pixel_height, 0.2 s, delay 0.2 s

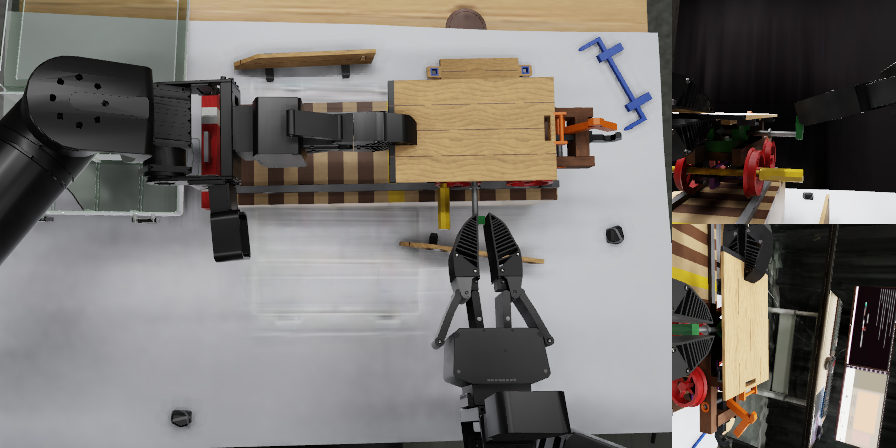R 190 543 31, 2 26 97, 99 -13 2, 10. L 118 556 127, 99 -12 1, 12 99 1, 4. Camera 699, 9 99 7, 100 -9 0

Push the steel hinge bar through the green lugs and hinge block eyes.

R481222157500500500490 L403132143500500500496
